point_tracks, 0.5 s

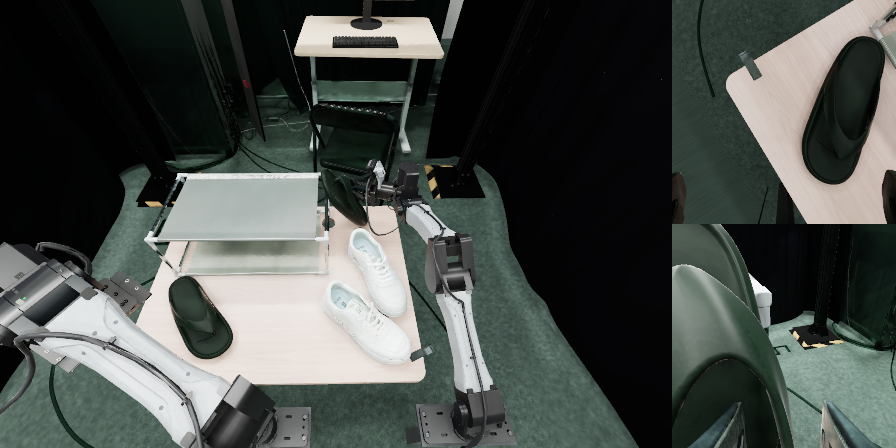R 56 -129 950, -93 -22 29, 35 -76 55, 39. L -406 172 511, -40 38 83, 49 -68 54, 98. Camera 816, 0 -63 -78
0: (388.8, 191.5, 0.916)
1: (350.1, 191.0, 0.934)
2: (355.7, 178.8, 0.967)
10: (84.6, 313.2, 0.411)
11: (135.8, 294.4, 0.543)
12: (73.6, 352.2, 0.478)

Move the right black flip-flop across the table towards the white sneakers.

0: (404.5, 194.9, 0.906)
1: (365.0, 194.4, 0.924)
2: (370.2, 182.0, 0.958)
10: (92.1, 307.5, 0.458)
11: (146.6, 297.7, 0.584)
12: (111.8, 330.6, 0.553)
